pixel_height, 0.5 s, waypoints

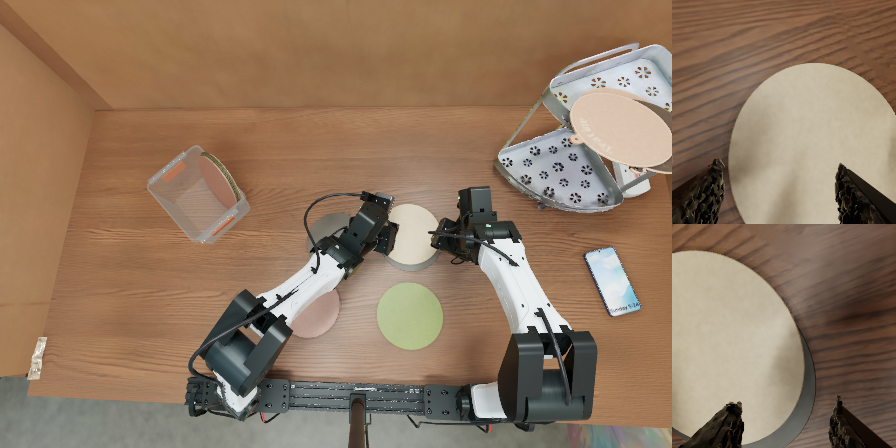R 204 879 201, -14 97 21, 90 21 -38, 42. L 64 879 242, 47 75 47, 87 -30 -38, 54. Camera 945, -6 96 27, 100 6 0

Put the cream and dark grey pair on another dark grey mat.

R442233061494463506499 L387230062462477504494
